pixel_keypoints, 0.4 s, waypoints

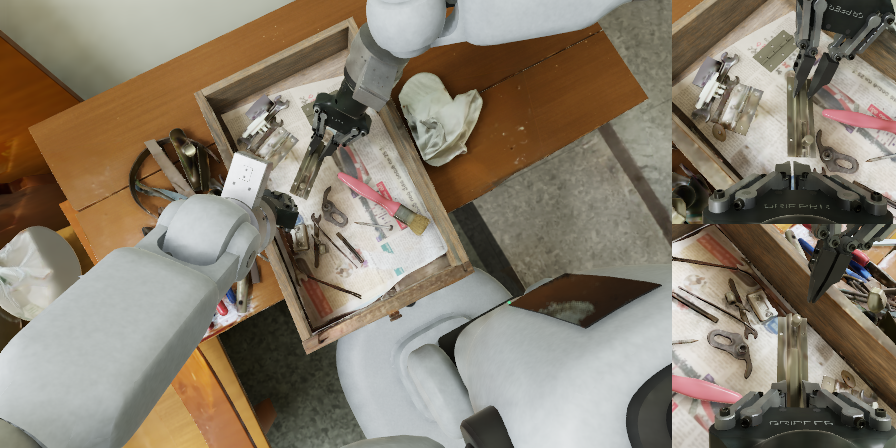R -33 -114 840, -42 48 77, -89 -41 -23, 15. L -79 -44 803, 18 -22 96, 93 36 -9, 4. Camera 906, 0 -17 -99

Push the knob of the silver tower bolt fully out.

R497333536483408534472401543 L441495559463477554447467551
